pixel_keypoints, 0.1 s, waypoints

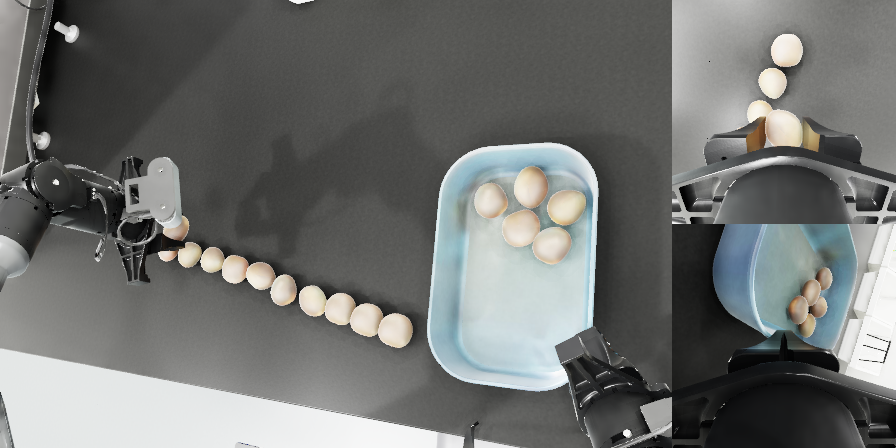R 230 108 580, 3 -56 83, -63 -65 -42, 0. L -221 9 873, 45 19 87, -14 -95 28, 36. Camera 693, -52 -23 -83

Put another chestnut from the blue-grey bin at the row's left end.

R804851503762695505752676505 L249477550315487541316524547
